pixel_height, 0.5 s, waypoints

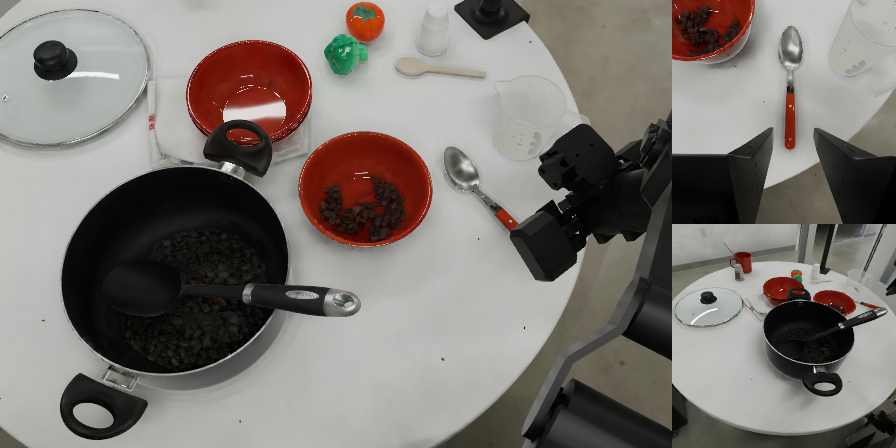R 243 673 358, -27 89 37, 80 0 60, 37. Camera 764, 0 89 46, 100 0 0

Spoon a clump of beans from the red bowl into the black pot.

done
